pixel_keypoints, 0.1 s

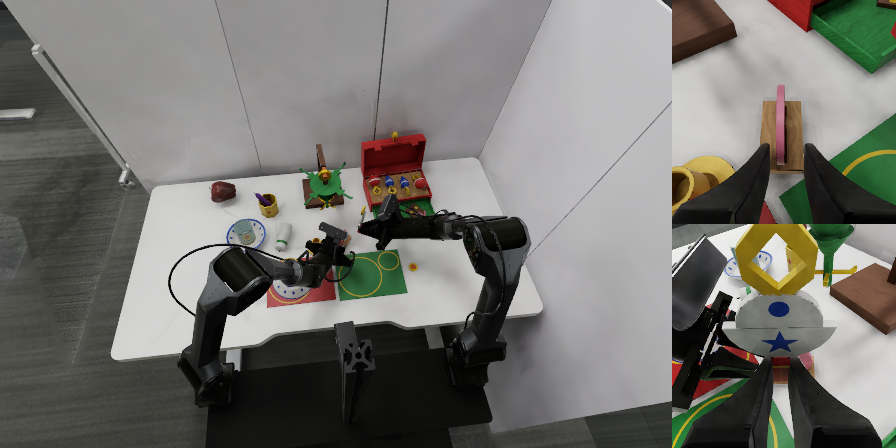R 79 13 1009, -85 2 53, 36 -70 62, 12. L 7 67 1074, 35 -22 91, 89 38 -25, 23. Camera 975, -1 -55 -84

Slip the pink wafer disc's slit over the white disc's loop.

R568505500527511504529503496 L487551511508535511497529509
